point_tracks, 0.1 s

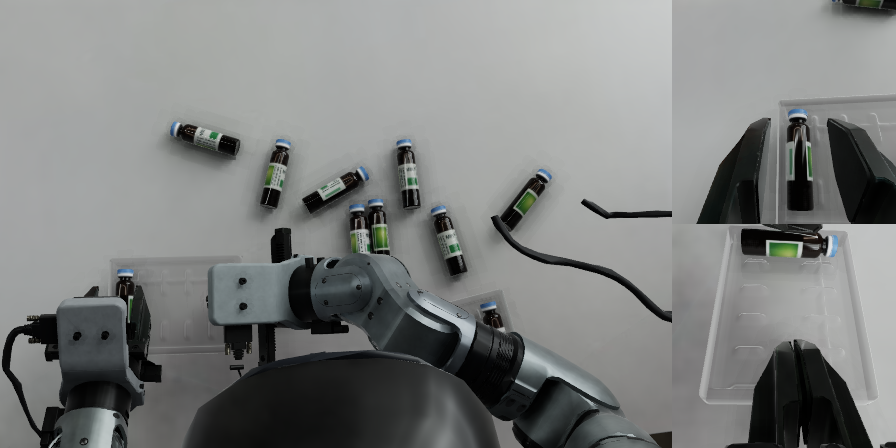R -112 73 701, -81 12 57, -4 -99 16, 0. L -198 66 669, -8 -69 72, 99 2 13, 32. Camera 723, 0 -18 -98
0: (319.4, 292.4, 0.632)
1: (218.1, 311.6, 0.699)
2: (217.9, 290.4, 0.702)
10: (97.3, 413.4, 0.583)
11: (146.8, 297.3, 0.673)
12: (87.3, 297.0, 0.666)

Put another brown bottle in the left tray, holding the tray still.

0: (316.7, 293.2, 0.631)
1: (218.6, 312.9, 0.701)
2: (218.7, 291.8, 0.705)
10: (98.8, 393.6, 0.582)
11: (156.0, 282.7, 0.673)
12: (91.1, 279.8, 0.667)
